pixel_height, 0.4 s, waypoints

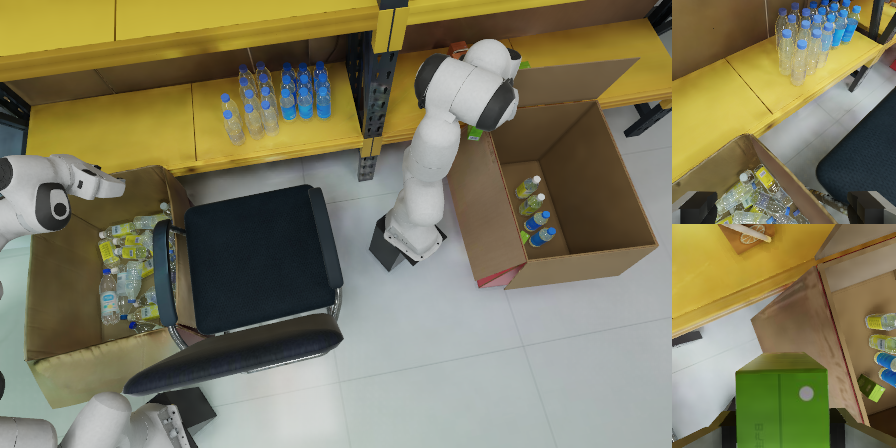R 514 1179 823, 1 99 -14, 98 -3 -18, 40. L -644 979 504, 24 87 44, 88 -1 -47, 73. Camera 1734, 0 94 34, 100 0 0

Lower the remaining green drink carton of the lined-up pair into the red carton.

R510122575512511505460 L108175755500500500501
